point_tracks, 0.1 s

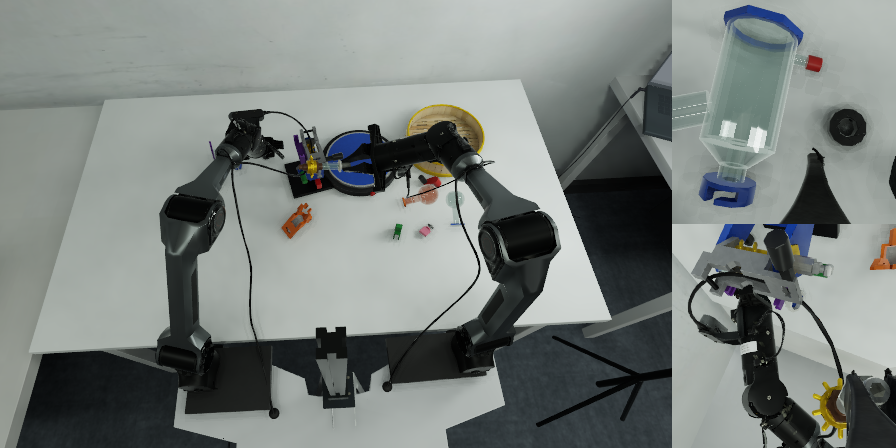R 29 -132 869, -82 12 55, 8 99 -9, 14. L -213 -203 1086, -3 -1 100, 100 -9 3, 40. Camera 924, -1 -46 -89
0: (397.8, 153.5, 0.802)
1: (348.3, 157.8, 0.870)
2: (349.5, 172.5, 0.867)
10: (252.2, 143.1, 0.966)
11: (270.7, 150.7, 1.087)
12: (249.3, 152.5, 1.085)

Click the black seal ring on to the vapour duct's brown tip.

0: (397.8, 153.4, 0.802)
1: (348.6, 160.8, 0.870)
2: (349.3, 169.5, 0.868)
10: (254.8, 141.4, 0.966)
11: (273.5, 148.2, 1.087)
12: (251.9, 149.8, 1.086)
